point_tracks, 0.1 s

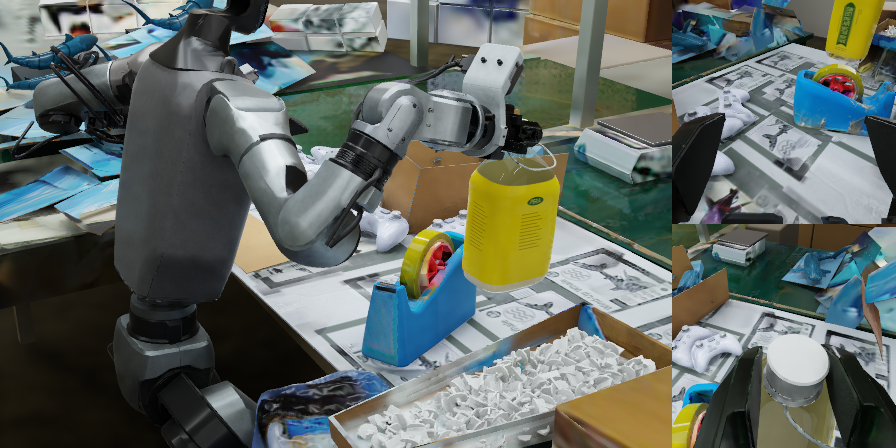R 213 -104 1098, 62 -2 78, 76 26 -60, 33. L -70 -126 1399, 91 25 -34, -41 36 -84, 82. Camera 642, 0 -92 -40
0: (467.9, 126.6, 1.004)
1: (501.5, 128.7, 1.114)
2: (541.9, 137.9, 1.082)
10: (217.5, 120.2, 1.440)
11: (272.1, 148.3, 1.357)
12: (303.8, 128.4, 1.442)

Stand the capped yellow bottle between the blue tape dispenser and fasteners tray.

0: (456.7, 149.8, 0.998)
1: (502.1, 152.6, 1.101)
2: (533.7, 160.5, 1.073)
10: (217.4, 120.2, 1.440)
11: (272.2, 148.3, 1.357)
12: (303.7, 128.4, 1.442)
